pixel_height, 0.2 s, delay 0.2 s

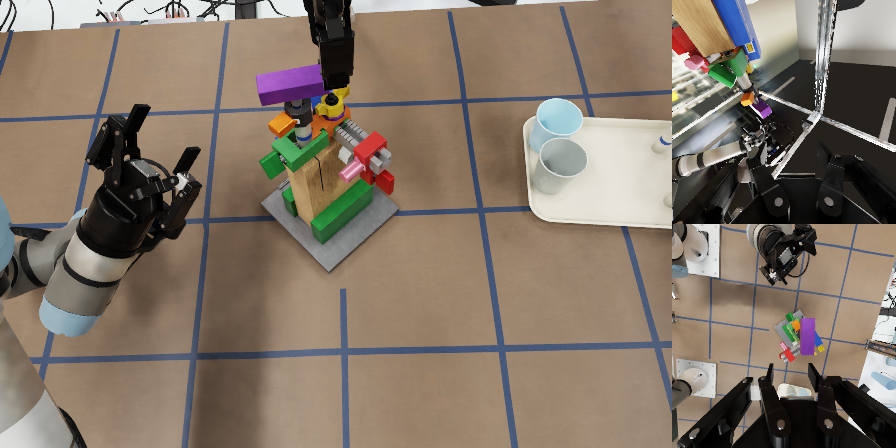R -22 379 349, 1 100 -1, -16 1 99, 55. L -212 469 339, 59 -61 54, -76 -17 63, 76. Camera 809, -4 91 41, 100 4 0

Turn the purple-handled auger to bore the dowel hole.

done
